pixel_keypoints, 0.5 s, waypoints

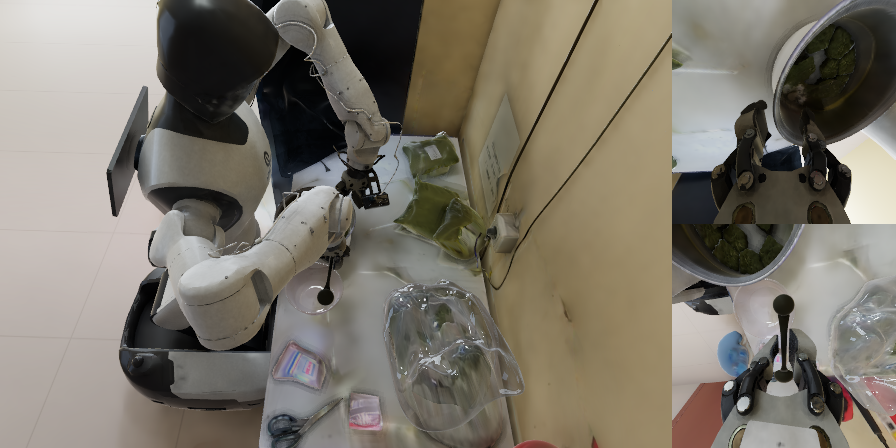R -10 89 1103, 5 45 89, 99 10 -11, 13. L 36 -61 1292, -18 72 67, -88 18 -43, 42. Camera 1147, 1 -59 -81

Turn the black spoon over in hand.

R521530465522535478530533479 L518398436517466418526456423
